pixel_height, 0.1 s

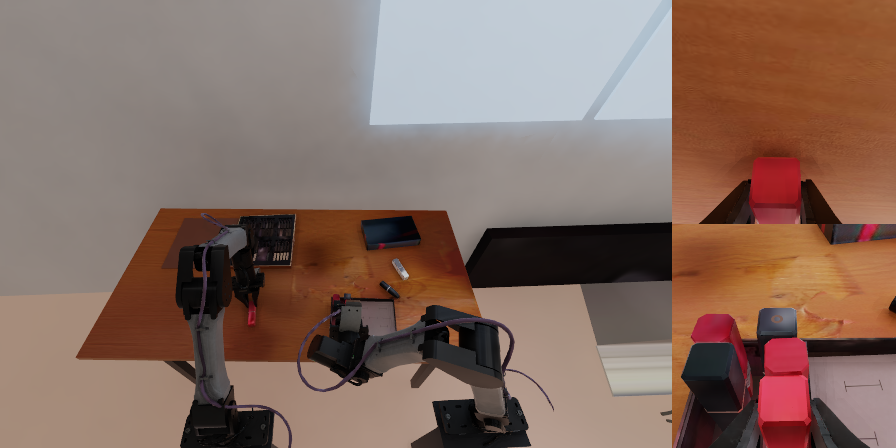R 36 816 375, 3 41 91, 100 1 -4, 20. L -266 863 433, 6 91 -41, 99 0 16, 19. Camera 884, 0 75 67, 100 0 0

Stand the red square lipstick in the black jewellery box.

R349314067500500499512 L252303021500500500481
